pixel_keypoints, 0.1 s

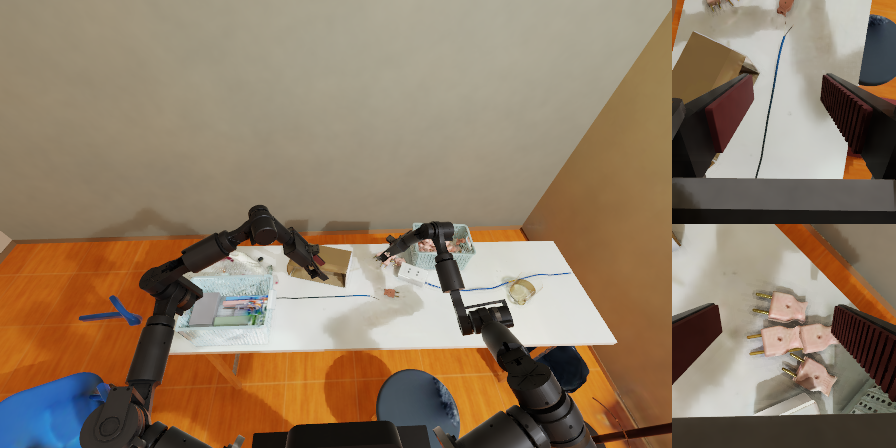R 221 129 1389, -26 29 92, 71 -59 38, 84. L -46 165 1091, 46 53 71, 21 72 -66, 56. Camera 1198, 0 -67 -75

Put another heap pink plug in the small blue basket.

R562542512538554509557535512 L469546503489584499485554505
